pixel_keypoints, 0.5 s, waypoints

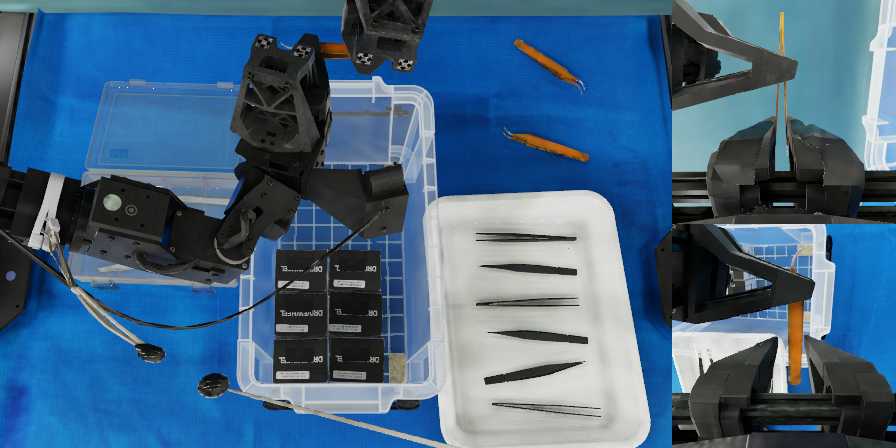R 25 -152 571, -19 47 86, 2 -88 48, 21. L -19 -151 575, 31 -82 47, 0 50 87, 7. Camera 766, -1 -30 -95

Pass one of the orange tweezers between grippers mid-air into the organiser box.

R638101484587265486586204490 L346415472407283488404256501
